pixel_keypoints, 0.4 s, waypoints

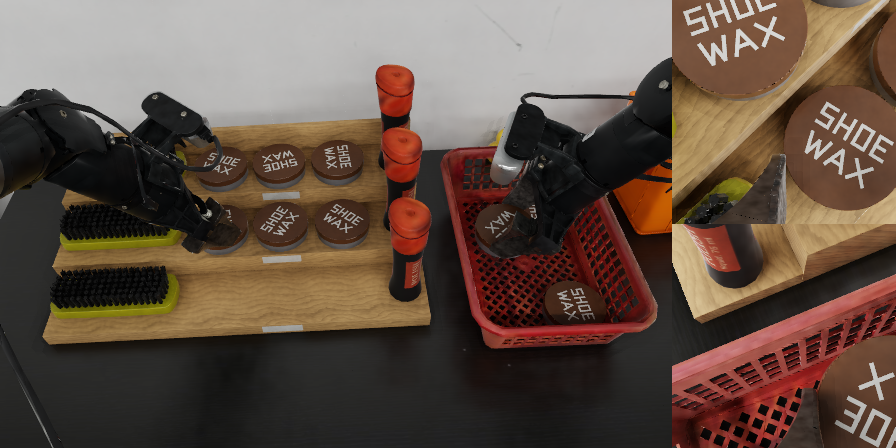R 193 0 633, -41 45 79, 37 -72 59, 65. L -148 -10 636, 41 27 87, 72 49 -49, 82. Camera 569, -4 -66 -75

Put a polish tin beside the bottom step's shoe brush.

R763436354662561393684480383 L237492382365564411295495409
